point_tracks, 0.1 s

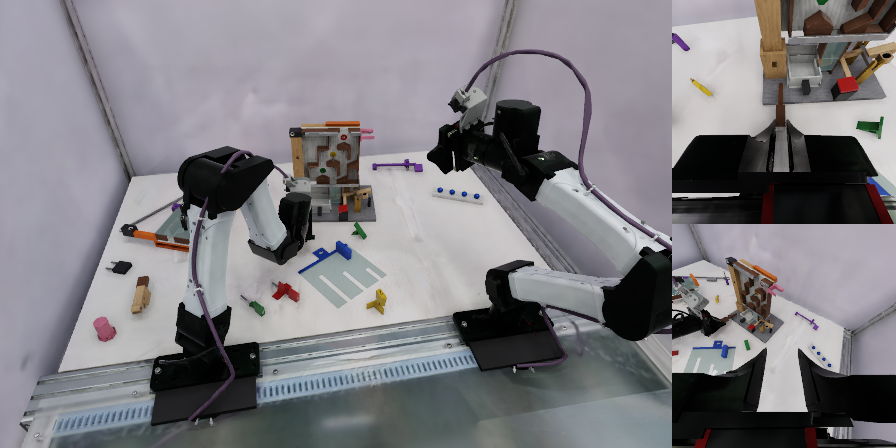R 226 -162 887, -53 -40 75, 81 -51 30, 48. L -95 -1 1090, 2 -37 93, 100 2 -1, 14. Camera 727, 0 -77 -63
0: (484.8, 165.5, 0.798)
1: (428.8, 156.4, 0.877)
2: (451.5, 142.2, 0.897)
10: (295.2, 242.3, 0.978)
11: (306.7, 223.9, 1.089)
12: (294.0, 223.6, 1.090)

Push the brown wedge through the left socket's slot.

0: (490.6, 160.1, 0.796)
1: (439.0, 152.8, 0.890)
2: (464.6, 143.5, 0.907)
10: (294.2, 241.8, 0.973)
11: (301.2, 221.0, 1.083)
12: (293.6, 221.2, 1.082)
